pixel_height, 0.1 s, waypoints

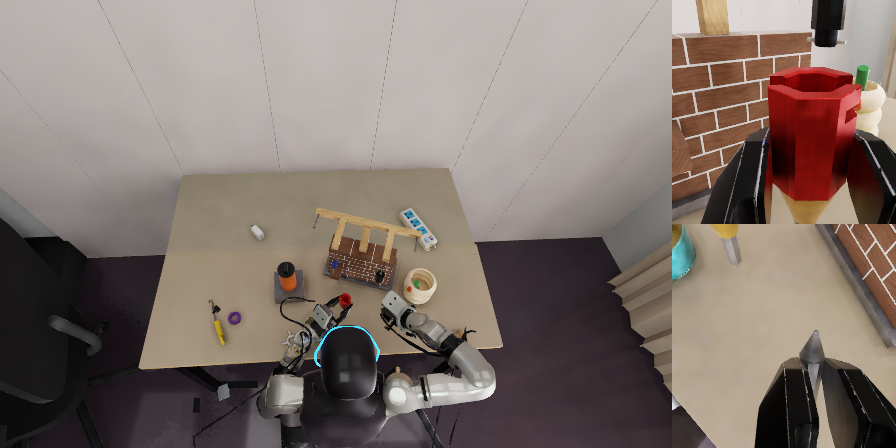R 178 1048 377, -47 75 46, 65 -6 76, 12. L 57 1042 408, 74 -10 67, 67 -1 -74, 34. Camera 1189, 2 83 56, 100 -3 0

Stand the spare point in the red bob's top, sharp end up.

R377305180514497514488 L346302146501500500466
